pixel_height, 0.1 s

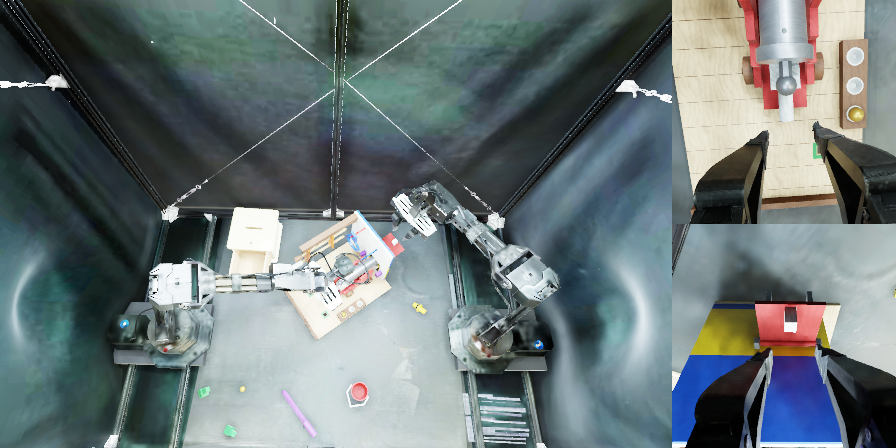R 224 1061 492, -18 98 -10, 59 2 -80, 34. L 6 1156 340, 29 94 19, 57 -1 -82, 34. Camera 1248, 2 90 44, 100 -2 0

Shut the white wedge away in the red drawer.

R400235174495502502501 L329289092500500500501
